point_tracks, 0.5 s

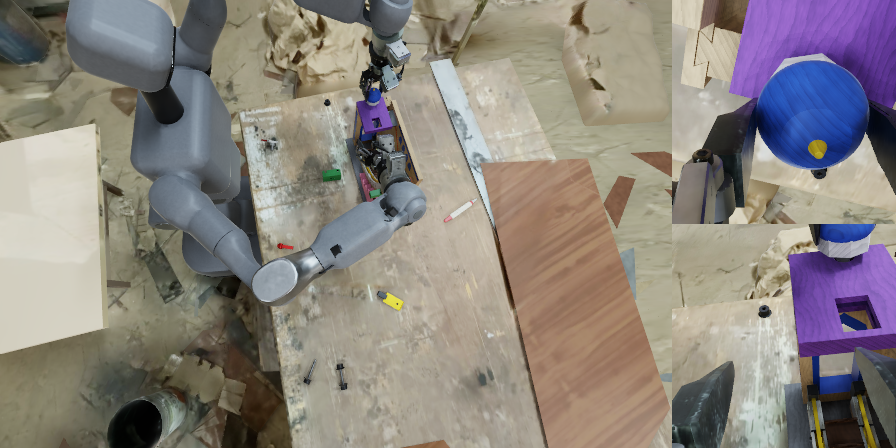R 102 -262 913, -22 -71 67, 97 -23 7, 63. L 120 -414 959, 0 26 97, -88 46 -13, 51. Camera 1088, 1 -26 -96
0: (381.8, 160.9, 0.833)
1: (356.1, 141.8, 0.910)
2: (382.2, 136.0, 0.916)
10: (378.4, 67.3, 0.843)
11: (363.7, 100.5, 0.954)
12: (382.6, 91.5, 0.963)

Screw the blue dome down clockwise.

0: (381.9, 160.8, 0.832)
1: (356.1, 141.8, 0.910)
2: (382.3, 135.9, 0.916)
10: (378.5, 67.7, 0.843)
11: (363.7, 93.7, 0.961)
12: (382.6, 99.3, 0.956)
